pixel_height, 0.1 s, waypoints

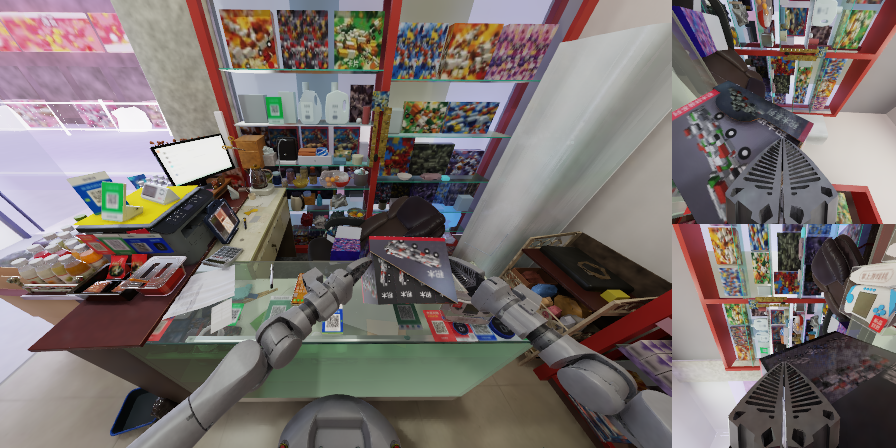R 371 449 427, -36 3 93, 0 100 -3, 0. L 107 454 426, 69 3 72, -1 -100 5, 0. Base. Camera 743, 0 58 81, 100 -1 0

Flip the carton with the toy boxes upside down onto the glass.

R447261293500499500500 L370262289500502500500 B500500511
